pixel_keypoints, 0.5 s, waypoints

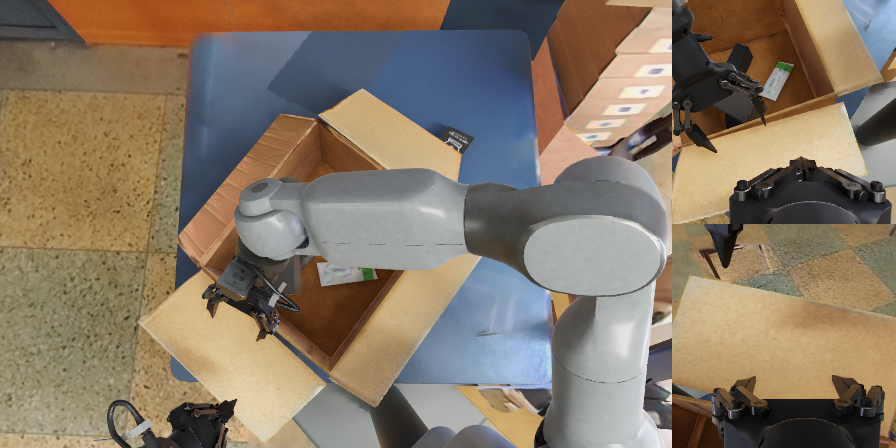R -178 183 778, -31 63 71, -89 -46 3, 89. L -157 272 669, 25 -6 97, 55 83 -9, 0. Camera 1138, 0 -18 -98

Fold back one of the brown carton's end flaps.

R408571486435618521375587506 L378782617418739598412724598
